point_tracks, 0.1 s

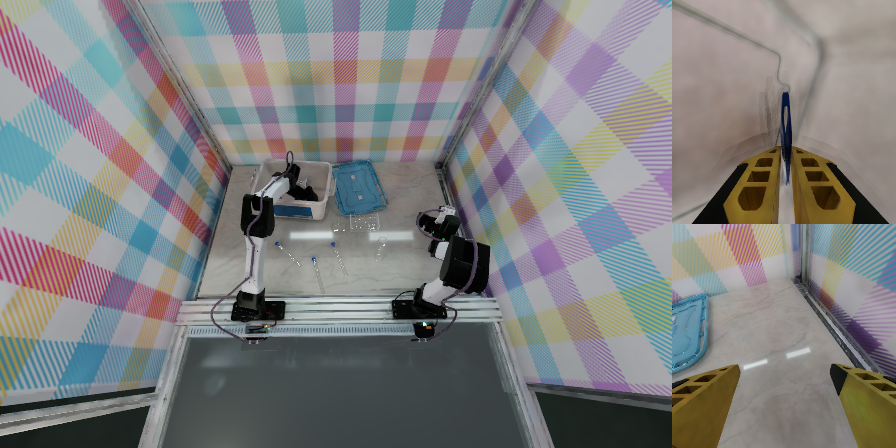R 425 -27 1025, 15 -54 83, 97 25 -2, 93. L -98 -103 1140, 62 32 71, 77 -44 -47, 8. Camera 963, -2 -51 -86
0: (439.9, 233.5, 0.926)
1: (421.3, 214.5, 1.026)
2: (446.8, 220.9, 1.024)
10: (297.2, 192.3, 1.055)
11: (317.7, 201.3, 1.134)
12: (313.6, 204.1, 1.147)

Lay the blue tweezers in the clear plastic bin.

0: (439.9, 233.4, 0.926)
1: (421.4, 214.4, 1.026)
2: (446.8, 220.9, 1.024)
10: (296.3, 192.9, 1.065)
11: (316.6, 201.8, 1.144)
12: (313.6, 203.8, 1.154)
